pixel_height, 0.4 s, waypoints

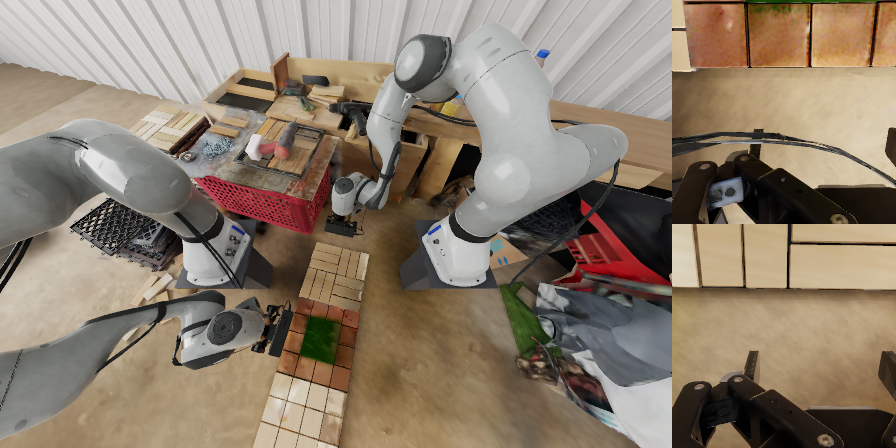R 25 851 423, -1 100 -4, -97 0 25, 88. L -241 826 -2, 4 100 -1, -23 0 -97, 88. Camera 987, 0 88 48, 100 0 0

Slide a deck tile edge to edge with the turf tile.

R341230160500500499500 L273328161
